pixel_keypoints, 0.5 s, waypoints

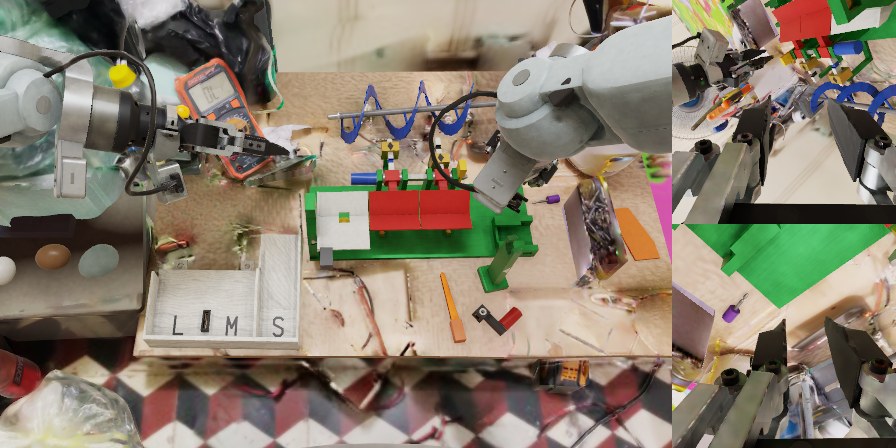R 256 -72 854, 17 13 98, -79 -57 22, 23. L -77 -91 728, 87 11 48, -47 -13 87, 35. Camera 844, -1 -44 -90

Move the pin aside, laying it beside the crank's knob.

R717383564712460542698422553 L343366500431391502448393497
